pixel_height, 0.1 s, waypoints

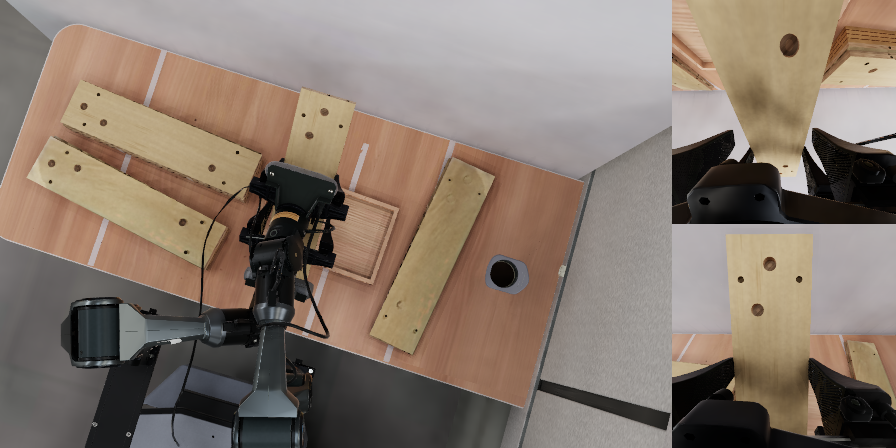R -46 1307 256, 19 67 72, 96 4 -29, 91. L -64 1342 190, 24 45 86, -96 -1 27, 99. Camera 1521, 0 99 13, 100 0 0

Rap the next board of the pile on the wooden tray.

R308173214500500500460 L299213167501500502501
